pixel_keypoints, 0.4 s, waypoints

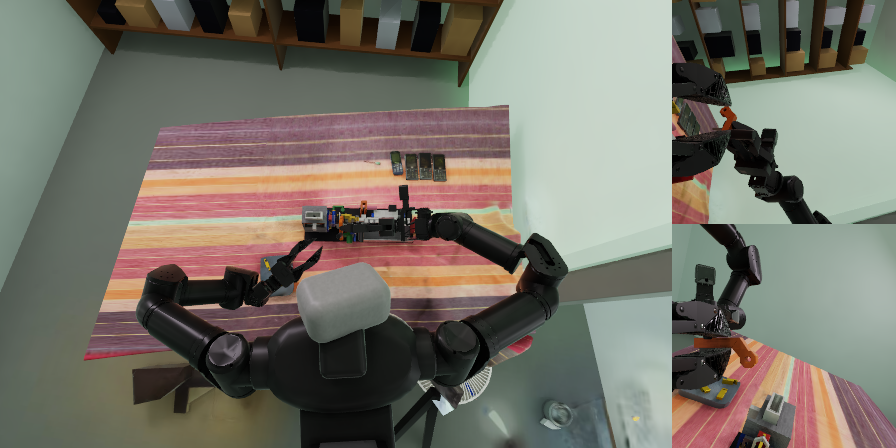R 25 13 1052, -98 3 20, 20 -7 98, 12. L -61 65 1028, 74 -66 -8, 66 75 -7, 27. Camera 1286, -2 -30 -96

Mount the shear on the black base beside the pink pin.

R543503500505504502505503492 L453568500485537500477524500
